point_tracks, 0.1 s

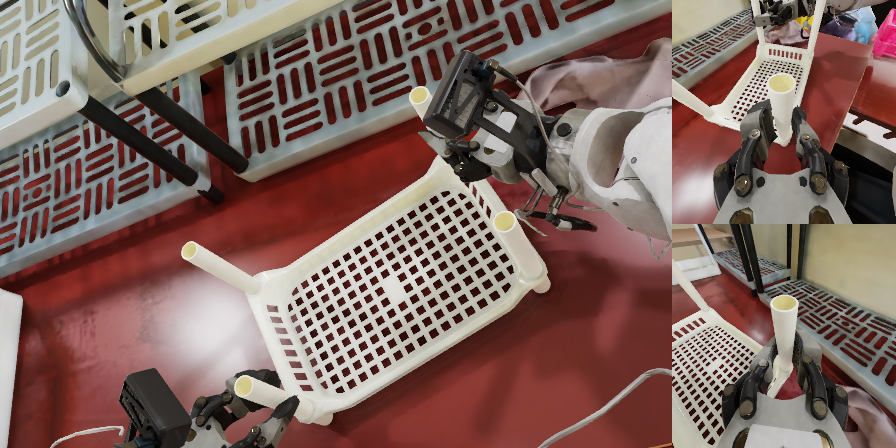R 99 -101 746, -72 -24 65, 44 -88 16, 20. L -55 166 702, 75 -61 26, 63 55 -55, 20. Camera 748, -41 -36 -84
0: (537.1, 145.6, 0.668)
1: (424.3, 143.3, 0.743)
2: (440.4, 109.8, 0.750)
10: (180.0, 481.3, 0.672)
11: (292.1, 409.2, 0.691)
12: (267.6, 381.0, 0.714)

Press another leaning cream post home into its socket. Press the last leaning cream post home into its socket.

0: (537.8, 144.5, 0.665)
1: (428.4, 133.6, 0.741)
2: (436.5, 116.8, 0.745)
10: (177.2, 481.5, 0.669)
11: (283.5, 401.8, 0.695)
12: (271.4, 387.8, 0.706)
